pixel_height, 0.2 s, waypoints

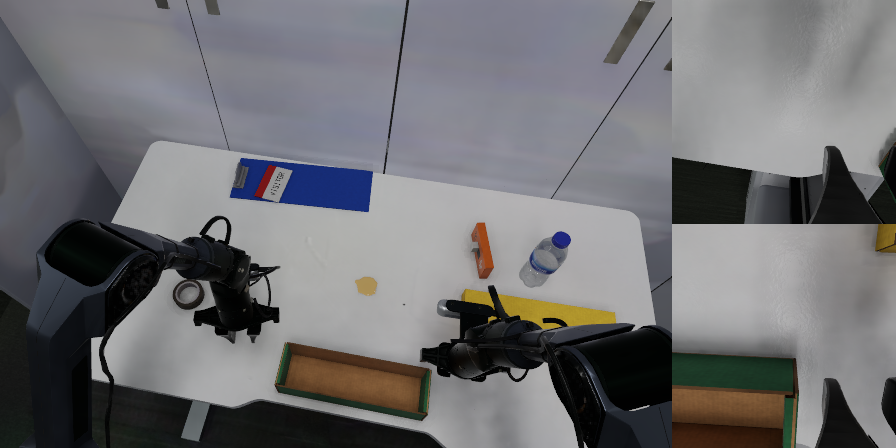R 210 873 235, -3 99 12, 99 5 -12, 30. L -172 874 289, -1 98 -20, 100 2 5, 29. Camera 958, 0 85 52, 100 0 0

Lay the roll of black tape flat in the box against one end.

R472351090512496500501 L216319094505483501501
